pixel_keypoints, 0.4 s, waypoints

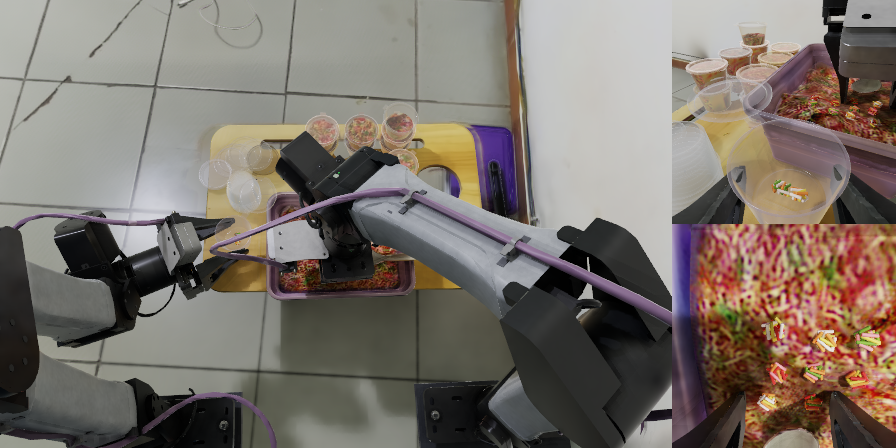R 3 50 685, -9 36 93, -12 -93 35, 44. L -148 21 674, 88 -36 29, 44 86 -27, 44. Camera 727, 2 -30 -95

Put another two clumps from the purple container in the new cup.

R511510507504579509500529502 L314571500405549501390495499
